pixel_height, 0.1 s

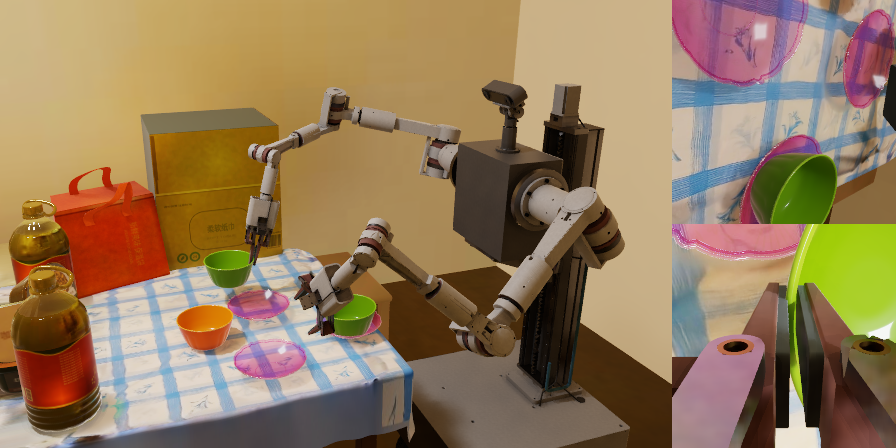R -251 771 1796, -22 96 -15, -94 -25 -22, 4. L -71 698 1307, -40 70 59, -38 -71 59, 78. Base. Camera 905, 0 34 94, 100 0 0

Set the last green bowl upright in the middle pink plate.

R281268138500474499496 L305315207500500500500 B500500501
